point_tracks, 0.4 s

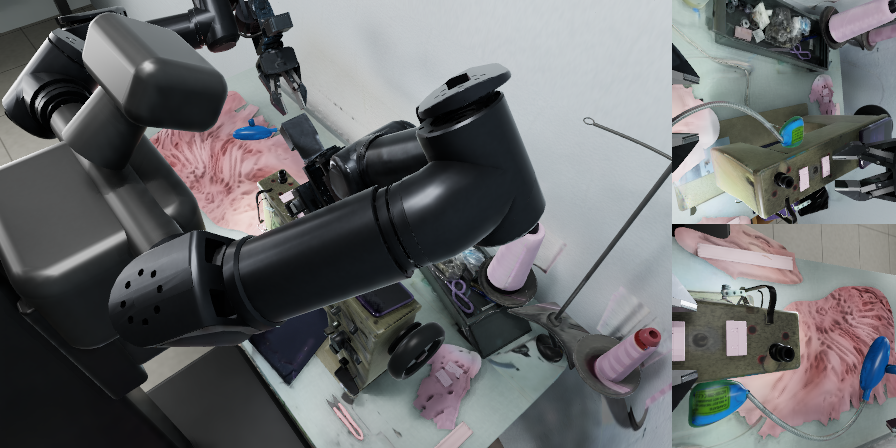R -61 -39 934, -34 14 93, 81 -46 36, 45. L -97 -262 1083, 35 93 12, -88 37 -29, 37. Camera 1012, 0 -61 -79
0: (323.6, 190.7, 0.822)
1: (289.8, 211.2, 0.922)
2: (317.9, 196.1, 0.946)
10: (272.8, 54.2, 1.068)
11: (280.8, 110.3, 1.075)
12: (304.1, 102.6, 1.091)

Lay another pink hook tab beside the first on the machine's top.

0: (330.0, 174.4, 0.779)
1: (293.9, 197.7, 0.879)
2: (323.7, 181.7, 0.903)
10: (272.9, 54.3, 1.068)
11: (280.7, 110.5, 1.075)
12: (304.3, 102.7, 1.091)
